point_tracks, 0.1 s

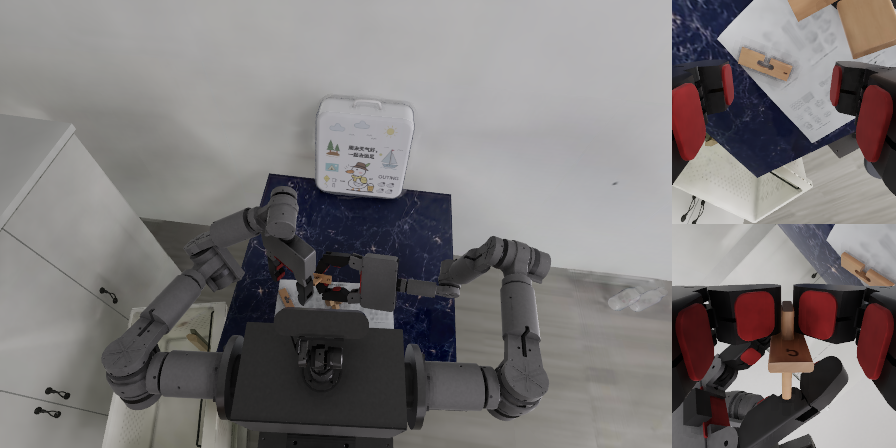R -78 168 1315, -96 -9 27, -3 97 23, 1. L -147 208 1274, -5 61 79, 72 57 -40, 106. Camera 1333, 1 -54 -84
0: (347.2, 277.7, 1.282)
1: (313.4, 270.2, 1.312)
2: (313.3, 276.1, 1.317)
10: (289.8, 268.1, 1.179)
11: (304.5, 299.3, 1.249)
12: (279.0, 275.0, 1.299)

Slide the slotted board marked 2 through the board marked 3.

0: (348.5, 276.9, 1.280)
1: (314.2, 269.9, 1.307)
2: (314.8, 274.4, 1.318)
10: (289.9, 274.0, 1.229)
11: (294.7, 307.6, 1.290)
12: (277.3, 278.3, 1.348)
